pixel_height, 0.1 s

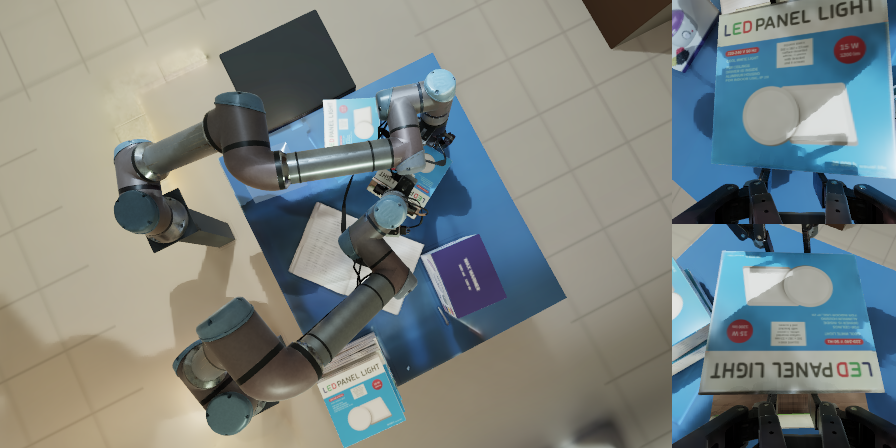R 186 1304 210, 18 94 28, 83 0 -55, 34. L 291 1300 377, 13 97 -18, -83 21 53, 45. Camera 1420, 0 100 10, 100 0 0

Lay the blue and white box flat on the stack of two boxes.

R395194121500497499501 L427140125500497499499
